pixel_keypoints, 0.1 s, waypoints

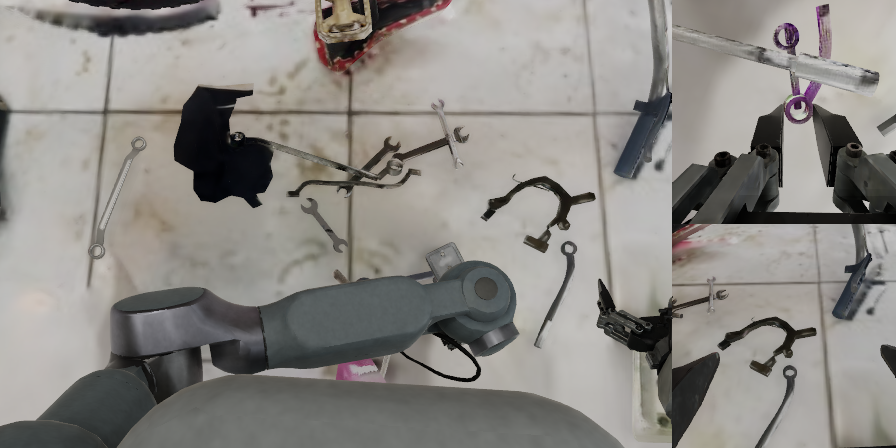R 406 73 976, -4 -65 76, 100 -5 1, 101. L 205 169 1118, 15 27 95, 89 -45 -2, 18. Camera 1196, 0 -26 -97

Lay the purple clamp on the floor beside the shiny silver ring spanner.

R833683500 L620633518634655511623664511
